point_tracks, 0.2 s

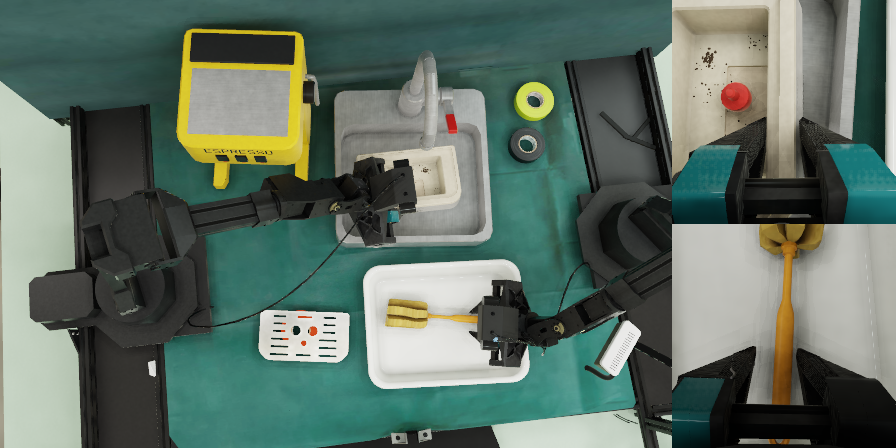R 259 185 1179, -55 11 83, 7 -98 18, 31. L 115 -33 1148, 63 5 78, 12 98 -16, 20. Camera 1218, 0 -18 -98
0: (525.0, 323.8, 1.079)
1: (473.6, 336.2, 1.174)
2: (474.5, 308.5, 1.183)
10: (359.7, 200.6, 1.054)
11: (400.4, 216.5, 1.144)
12: (397.3, 195.3, 1.151)

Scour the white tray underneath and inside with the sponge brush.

0: (524.1, 321.9, 1.086)
1: (473.2, 333.0, 1.182)
2: (474.2, 307.4, 1.190)
10: (359.7, 200.6, 1.054)
11: (399.6, 211.3, 1.146)
12: (398.0, 200.6, 1.149)
